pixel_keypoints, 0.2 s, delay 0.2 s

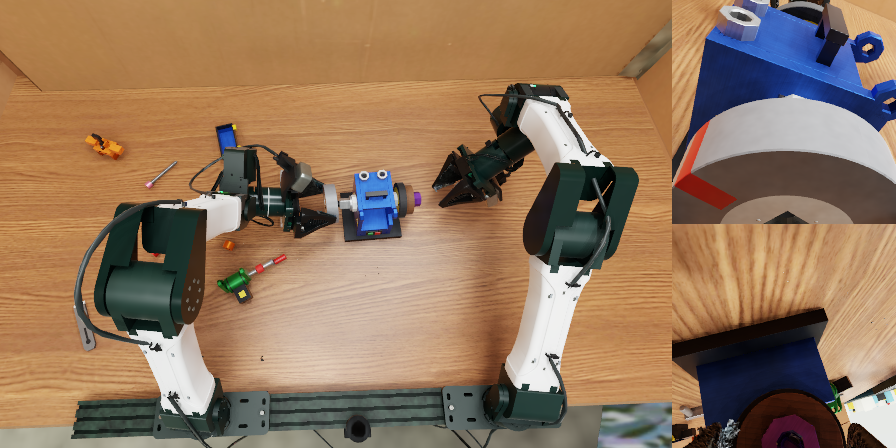R 214 -61 773, -67 51 54, 12 79 -60, 40. L -18 -40 760, 97 2 24, 15 74 -65, 80. Camera 785, 1 -37 -93

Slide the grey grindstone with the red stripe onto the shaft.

R657402500601437502610474498 L437468510499498503494452505
